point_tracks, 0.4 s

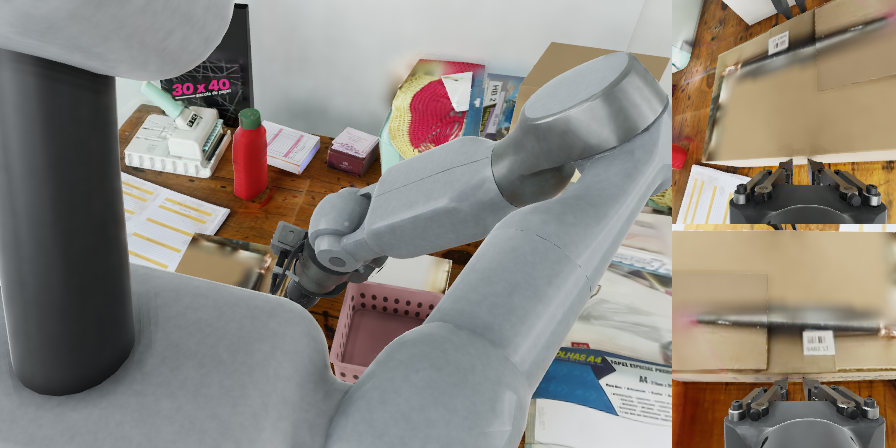R -93 169 1076, -36 55 75, 22 -74 64, 19. L -297 135 1104, 51 28 82, -18 96 -21, 18. Camera 969, 0 -69 -72
0: (301.6, 295.1, 0.985)
1: (273.8, 340.9, 1.063)
2: (280.6, 320.2, 1.088)
10: (95.6, 292.5, 1.006)
11: (151.4, 318.3, 1.100)
12: (156.9, 295.1, 1.108)

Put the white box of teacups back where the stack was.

0: (311.0, 296.3, 0.982)
1: (283.0, 342.1, 1.060)
2: (289.6, 321.5, 1.085)
10: (86.8, 292.4, 1.005)
11: (143.6, 318.7, 1.099)
12: (149.4, 295.4, 1.107)
